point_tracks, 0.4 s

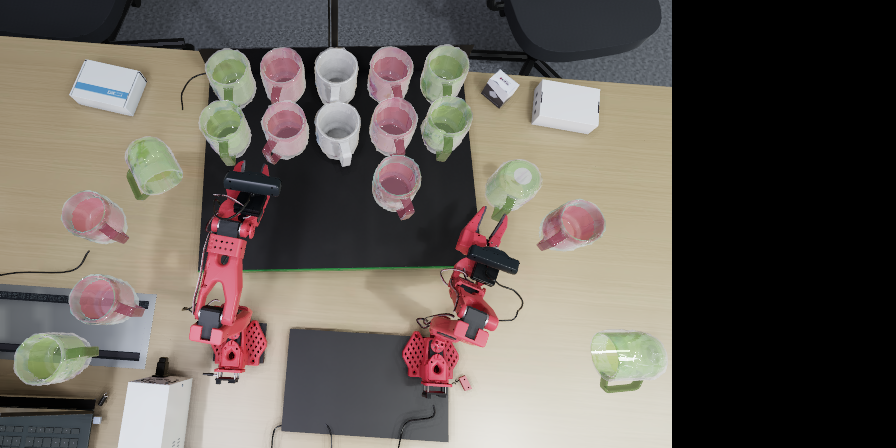R 299 -17 843, 39 -87 32, -92 -38 9, 36. L -146 -101 788, 14 -68 72, 98 17 -3, 35. Camera 919, 0 -25 -97
0: (472.9, 270.9, 0.805)
1: (504.5, 220.5, 0.841)
2: (477.0, 209.6, 0.846)
10: (234.7, 211.5, 0.702)
11: (270.4, 170.6, 0.787)
12: (240.6, 165.4, 0.789)

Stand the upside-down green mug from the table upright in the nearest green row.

0: (475.3, 274.3, 0.833)
1: (510.2, 226.9, 0.862)
2: (483.8, 214.6, 0.868)
10: (233.4, 211.2, 0.701)
11: (269.4, 170.3, 0.786)
12: (239.2, 165.0, 0.788)
